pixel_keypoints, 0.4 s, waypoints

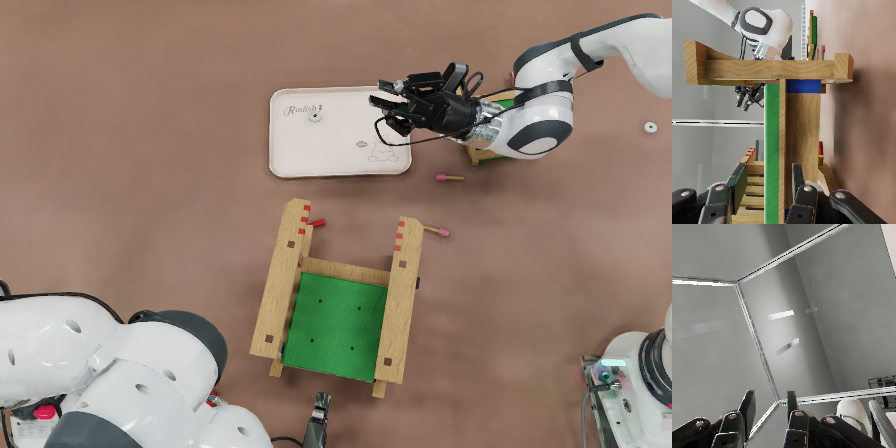R 76 -220 904, -92 -16 -36, -39 58 71, 27. L -23 297 891, 19 -94 29, 4 31 95, 38. Camera 1034, -2 -35 -94

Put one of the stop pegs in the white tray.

R597339517544317514531344525 L461860412476742426472740416
